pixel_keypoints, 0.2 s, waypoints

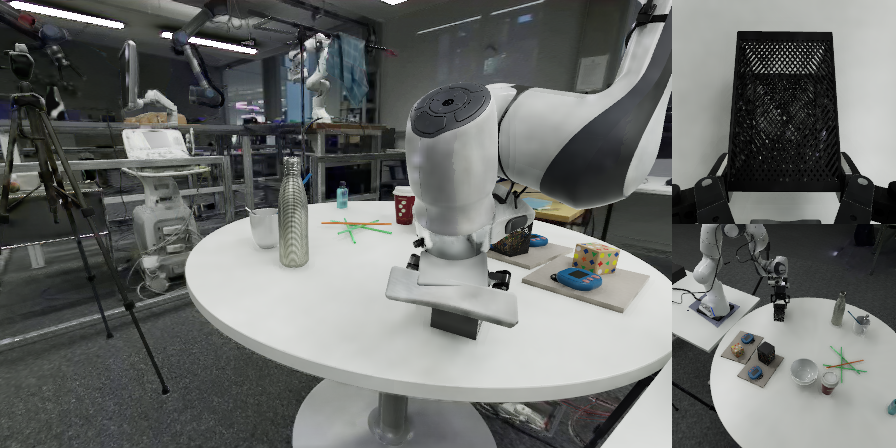R 193 131 518, 28 70 66, 85 14 -50, 72. Camera 300, 1 -97 -26

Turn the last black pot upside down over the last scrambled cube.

R618548499604612481639625519
